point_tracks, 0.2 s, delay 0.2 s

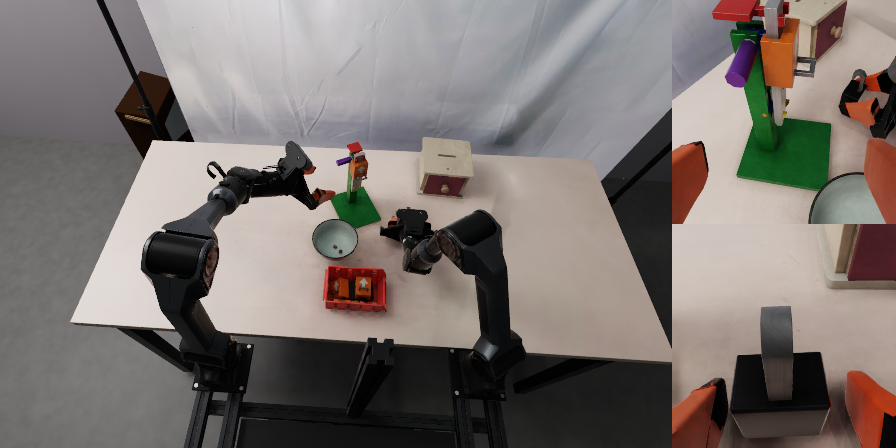R 210 -8 1109, 5 -45 89, 100 6 -3, 69. L -41 -106 936, 73 -10 68, 52 72 -46, 90. Camera 943, 2 -54 -84
0: (411.7, 241.1, 1.002)
1: (391.5, 220.4, 1.110)
2: (421.5, 222.3, 1.108)
10: (280.0, 183.0, 0.854)
11: (330.9, 196.8, 0.910)
12: (308.9, 167.8, 0.961)

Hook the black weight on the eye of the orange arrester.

0: (411.5, 239.6, 1.003)
1: (397.4, 219.9, 1.111)
2: (414.0, 221.0, 1.110)
10: (280.0, 183.0, 0.854)
11: (331.0, 196.8, 0.910)
12: (308.8, 167.7, 0.961)
